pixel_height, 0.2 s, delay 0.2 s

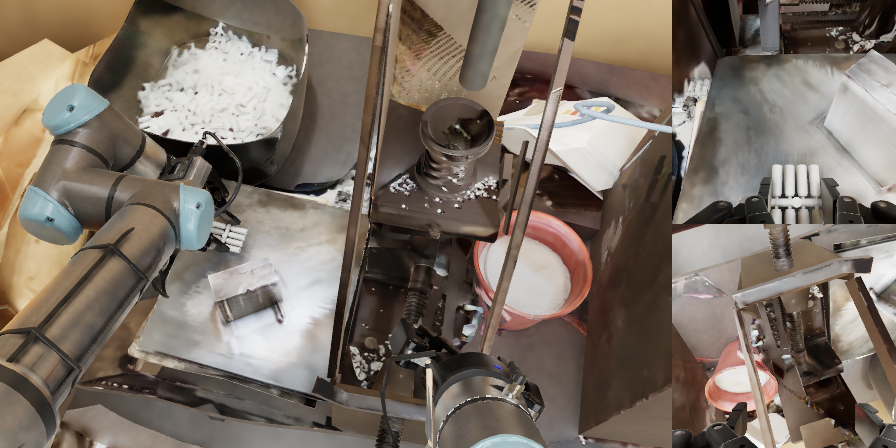R 130 671 200, 8 80 59, -89 -21 40, 88. L -173 909 452, 51 85 -14, -27 0 -96, 45. Camera 968, 0 89 46, 100 0 0

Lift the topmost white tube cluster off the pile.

R294342246518529526475 L203256030500499500515
